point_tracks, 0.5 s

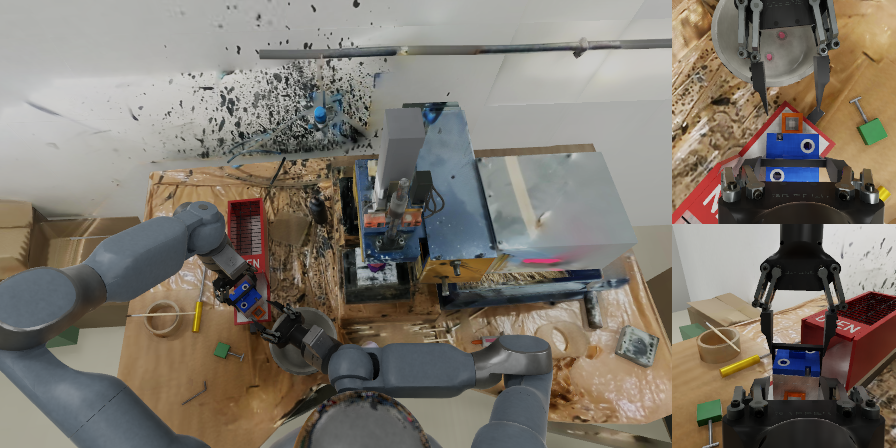R -185 217 1113, -74 -30 60, 60 -70 39, 55. L -231 179 1131, 12 58 80, -69 64 -35, 69. Camera 1187, 1 -47 -88
0: (294.3, 333.2, 1.040)
1: (251.0, 323.4, 1.098)
2: (271.1, 300.0, 1.127)
10: (229.0, 271.4, 1.034)
11: (230.5, 307.5, 1.115)
12: (257.3, 282.9, 1.147)

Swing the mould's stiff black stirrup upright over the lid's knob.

0: (294.2, 333.3, 1.040)
1: (250.9, 323.4, 1.098)
2: (271.0, 300.1, 1.127)
10: (233.4, 269.4, 1.037)
11: (236.6, 299.2, 1.126)
12: (254.5, 291.1, 1.136)
